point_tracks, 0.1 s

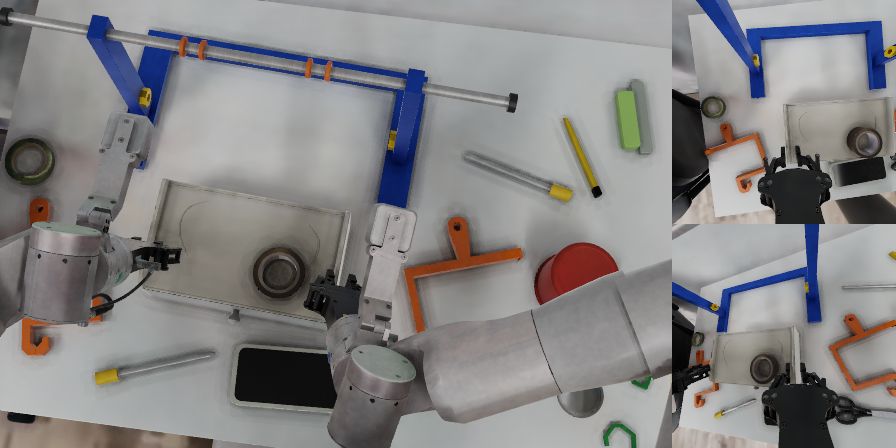R 5 69 1007, -10 -35 93, 95 23 19, 19. L -224 27 1015, 7 -7 100, 98 18 -6, 19. Camera 1100, 0 -26 -97
0: (352.6, 331.9, 0.896)
1: (324.6, 279.7, 1.003)
2: (356.3, 287.0, 1.011)
10: (111.3, 258.2, 0.896)
11: (161.3, 250.4, 1.014)
12: (128.9, 244.3, 1.016)

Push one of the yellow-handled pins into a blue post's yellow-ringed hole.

0: (366.5, 325.0, 0.888)
1: (328.3, 270.9, 0.994)
2: (375.3, 279.3, 1.004)
10: (100.8, 254.2, 0.884)
11: (153.5, 242.2, 1.002)
12: (114.8, 235.9, 1.003)
